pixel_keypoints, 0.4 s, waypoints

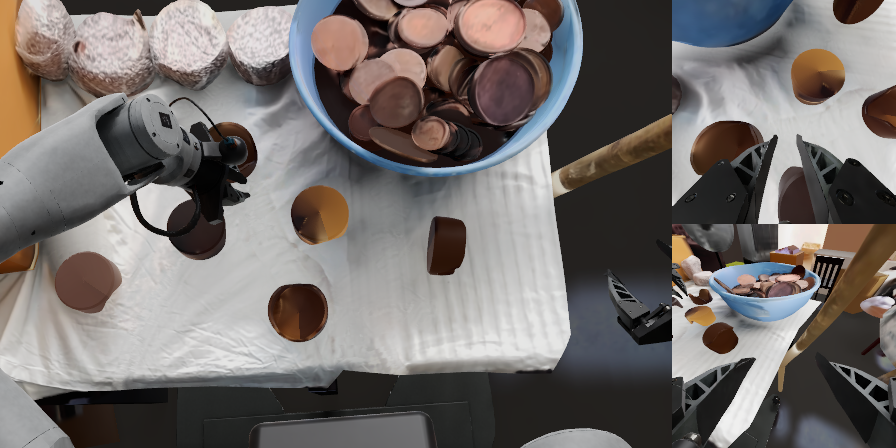R 397 49 904, -34 -58 74, 90 -43 7, 82. L -142 -56 1044, 39 18 90, 22 93 -28, 29. Camera 1067, 0 -25 -97

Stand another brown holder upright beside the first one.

L353388504394437510387398507
